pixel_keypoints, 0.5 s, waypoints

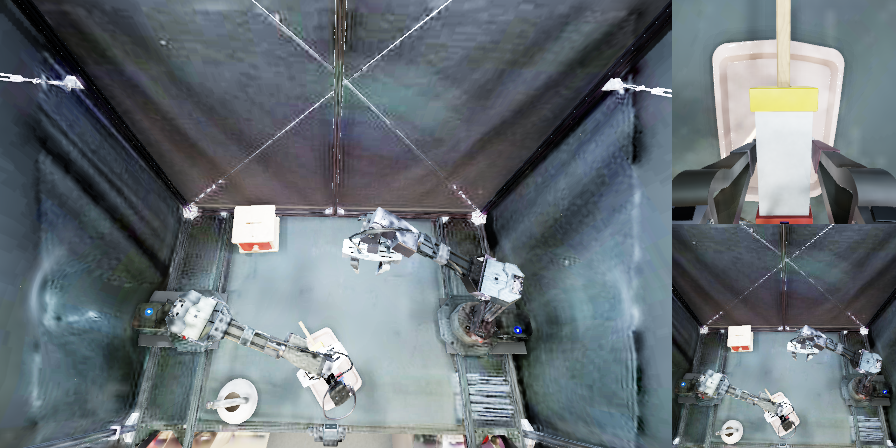R 88 130 868, -3 64 77, -99 -13 7, 45. L -37 431 980, 5 40 92, 82 -54 19, 43. Camera 1144, 2 -44 -90

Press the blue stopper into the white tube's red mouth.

R537532500544572500519567500 L490711524490705519485711526
